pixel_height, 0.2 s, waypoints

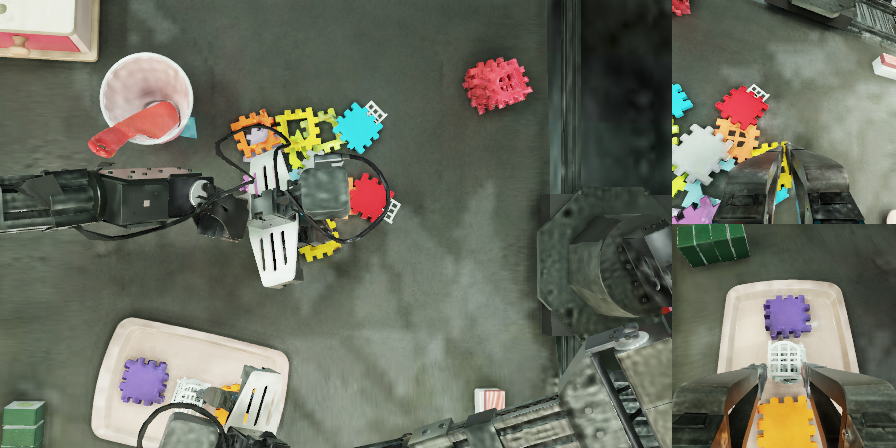R -57 780 -183, -59 79 17, 28 0 96, 27. L 92 785 24, 70 70 -15, 8 -28 -96, 0. Camera 840, 13 99 4, 99 -13 0

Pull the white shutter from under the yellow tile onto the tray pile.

R199405054499502499495 L326233055500500500500
